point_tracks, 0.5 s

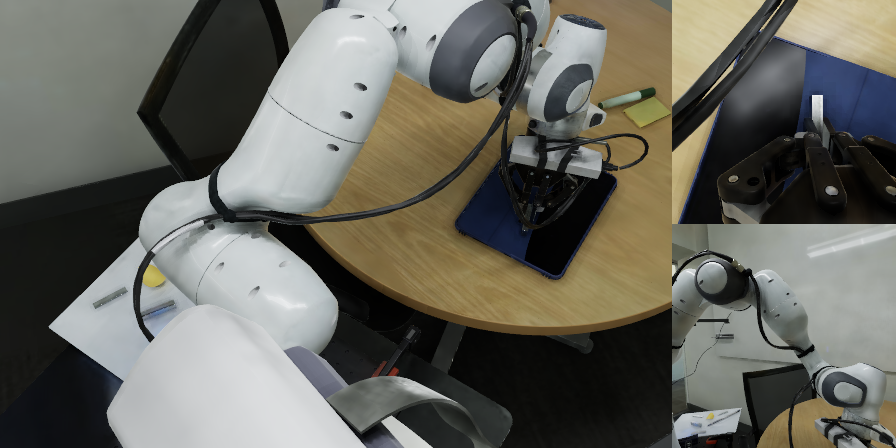R 323 -15 1394, -10 82 57, -97 -21 13, 10. Camera 1120, 0 -59 -81
0: (544.5, 153.7, 1.326)
1: (536.2, 216.9, 1.392)
2: (518.2, 213.2, 1.396)

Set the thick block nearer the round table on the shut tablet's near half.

0: (544.3, 152.1, 1.326)
1: (541.9, 216.8, 1.391)
2: (513.4, 210.9, 1.398)
